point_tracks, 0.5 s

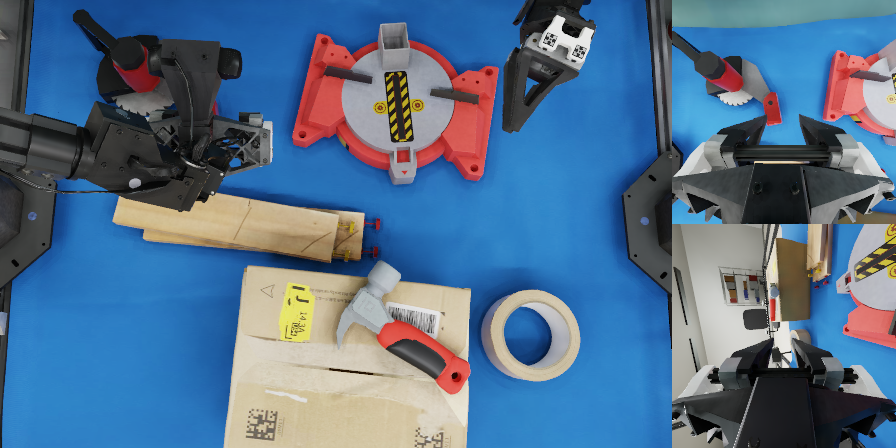R 198 -115 652, -39 91 13, 8 -11 99, 30. L -150 -125 753, -3 -41 91, 100 3 4, 53. Camera 784, 1 -23 -97
0: (566.4, 12.7, 0.636)
1: (523.5, 116.8, 0.627)
2: (513.3, 119.9, 0.677)
10: (200.0, 153.6, 0.644)
11: (246.3, 125.5, 0.755)
12: (187.6, 123.6, 0.752)

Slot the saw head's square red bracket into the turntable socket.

0: (566.4, 12.5, 0.636)
1: (523.5, 116.8, 0.627)
2: (513.2, 119.7, 0.677)
10: (196.7, 168.5, 0.668)
11: (233.3, 127.9, 0.775)
12: (175.8, 136.2, 0.771)
